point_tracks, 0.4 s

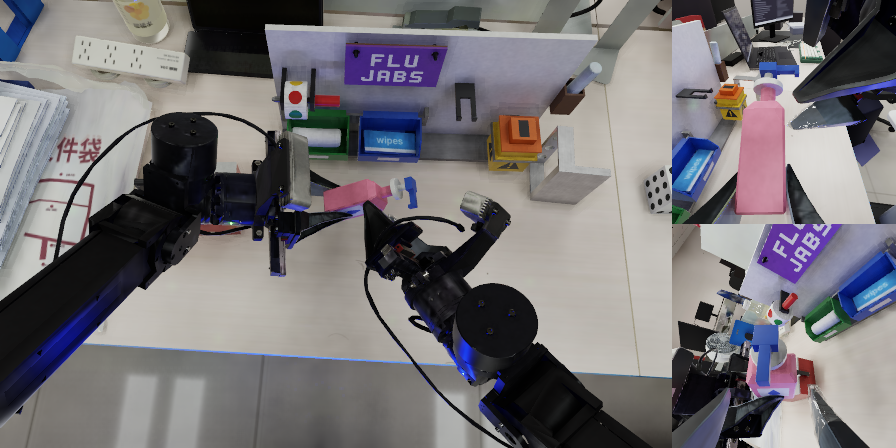R 51 -5 572, -49 -71 50, 50 24 83, 59. L 5 -23 604, 96 3 27, 6 95 -32, 26. Camera 759, 1 -31 -95
0: (448.2, 306.8, 0.512)
1: (366.2, 209.4, 0.539)
2: (397.1, 227.9, 0.605)
10: (234.6, 199.9, 0.572)
11: (342.0, 223.0, 0.597)
12: (339.4, 185.7, 0.612)

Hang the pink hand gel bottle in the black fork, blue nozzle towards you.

0: (431.4, 281.2, 0.528)
1: (351.8, 188.9, 0.556)
2: (382.9, 208.8, 0.621)
10: (234.6, 200.0, 0.572)
11: (341.6, 218.0, 0.599)
12: (339.7, 190.7, 0.610)
